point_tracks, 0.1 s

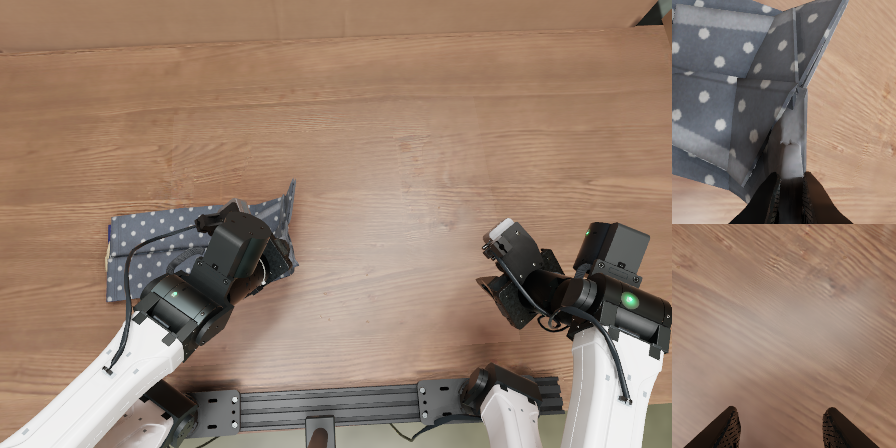R 242 79 686, -32 -10 94, 78 -60 20, 39. L -90 40 716, 34 -24 91, 76 -50 -42, 12. Camera 828, 0 -30 -95
0: (553.3, 294.8, 0.573)
1: (479.3, 287.2, 0.680)
2: (506.2, 263.6, 0.692)
10: (240.6, 274.9, 0.607)
11: (287.4, 244.2, 0.710)
12: (273.5, 253.7, 0.723)

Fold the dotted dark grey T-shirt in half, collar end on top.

0: (553.2, 294.8, 0.573)
1: (479.0, 287.3, 0.680)
2: (506.3, 263.4, 0.692)
10: (181.1, 273.1, 0.566)
11: (251.3, 242.7, 0.656)
12: (244.3, 248.8, 0.668)
